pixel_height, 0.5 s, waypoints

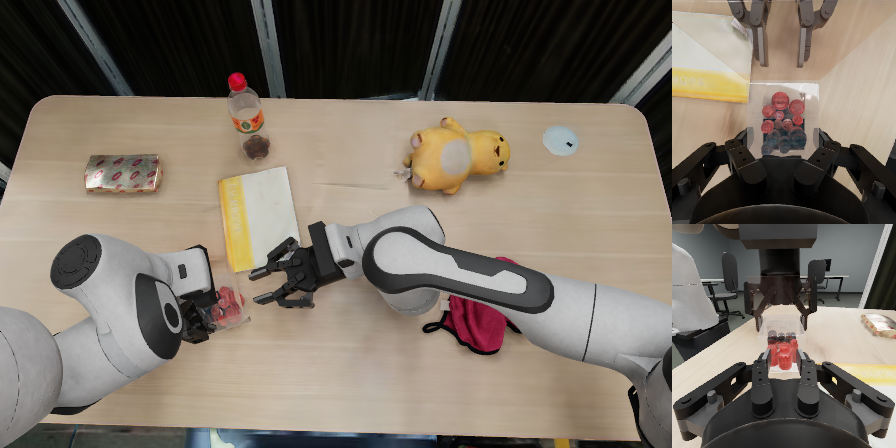R -145 835 219, -93 27 -26, -27 2 96, 36. L -245 842 187, 19 98 6, 28 0 -96, 80. Camera 904, -1 93 38, 100 1 0

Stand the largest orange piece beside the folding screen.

R236293063501499503501 L206304062500500500460
